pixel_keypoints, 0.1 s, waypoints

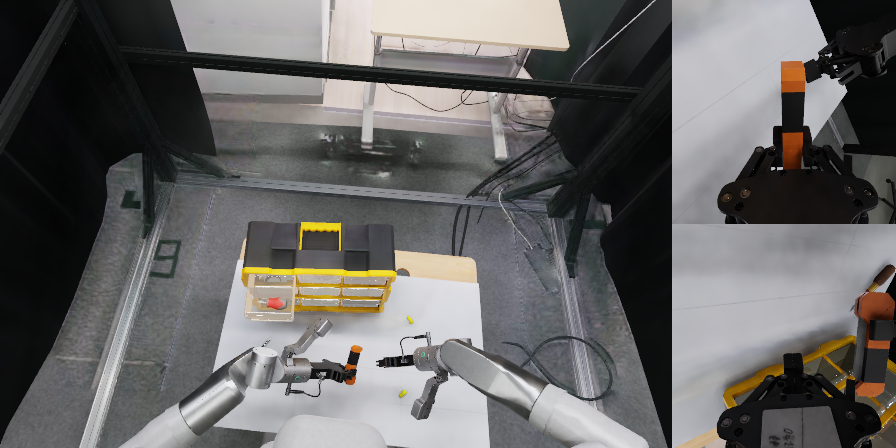R 125 371 1169, -60 31 74, -80 -15 -59, 0. L 34 381 1144, 80 19 56, 55 12 -83, 16. Camera 1346, 2 -49 -87

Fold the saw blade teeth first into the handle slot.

R581702501549707501544708500 L471707482511711489507706478
